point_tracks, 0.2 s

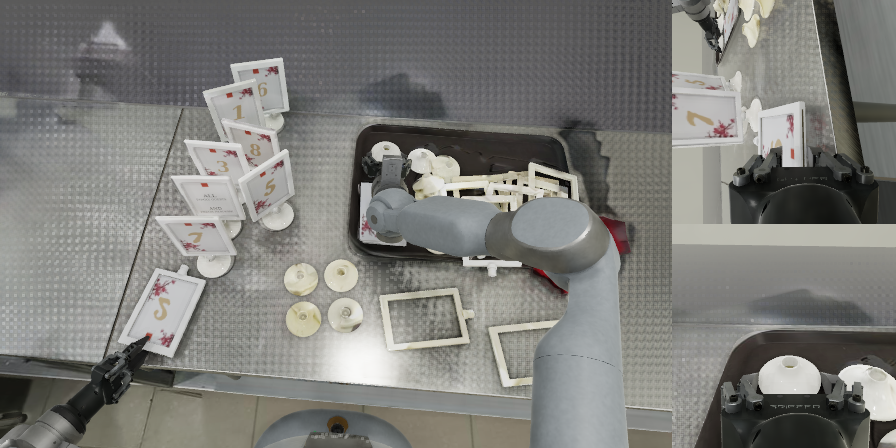R 128 -182 1103, 7 -54 84, 100 6 -4, 74. L -382 244 869, 38 -48 79, -13 82 56, 30. Camera 920, 0 -44 -90
0: (387.4, 173.9, 1.003)
1: (367.6, 151.9, 1.106)
2: (404.4, 153.9, 1.101)
10: (97.7, 392.5, 0.774)
11: (147.8, 353.3, 0.882)
12: (144.8, 337.1, 0.855)

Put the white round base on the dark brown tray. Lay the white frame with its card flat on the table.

0: (386.3, 173.5, 1.005)
1: (374.5, 151.5, 1.105)
2: (395.2, 152.7, 1.103)
10: (97.9, 392.5, 0.774)
11: (148.0, 353.5, 0.883)
12: (145.0, 336.9, 0.854)
